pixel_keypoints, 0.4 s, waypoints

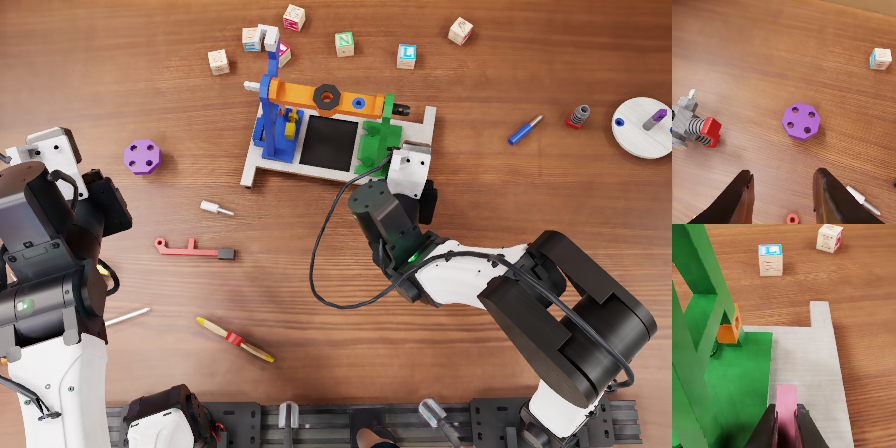R 108 -92 885, 16 -72 67, 99 15 -7, 9. L -309 -51 695, -24 -53 81, 95 -30 8, 31. Camera 886, -1 -30 -95

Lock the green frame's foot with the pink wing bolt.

R561498511561415510574418510 L240519502274428501231449501
